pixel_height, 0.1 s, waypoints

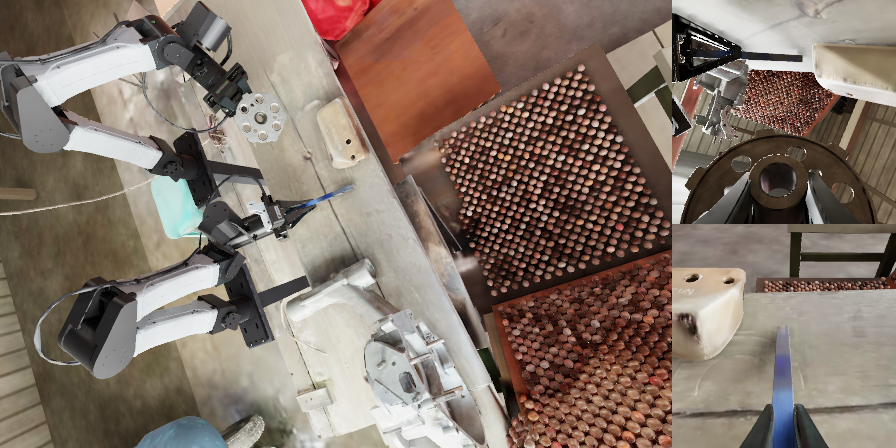R -356 658 5, 84 39 39, 43 -1 -90, 10. L -438 584 189, 67 35 -66, 54 38 75, 26. Camera 704, -40 91 -5, 91 40 0

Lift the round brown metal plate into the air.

R310209026500502500495 L256116121499500499474
